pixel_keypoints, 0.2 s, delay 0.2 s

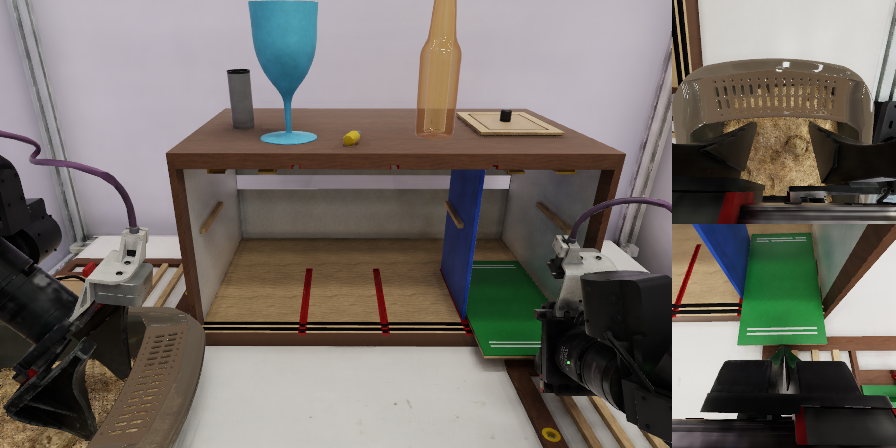R 266 174 588, 1 -1 100, 100 -1 -1, 0. L -244 179 492, 65 69 33, 5 39 -92, 86. Camera 425, 0 -92 -40

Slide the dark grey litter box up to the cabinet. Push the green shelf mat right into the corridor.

R737712576684660560699660560 L241640506320799505348688510
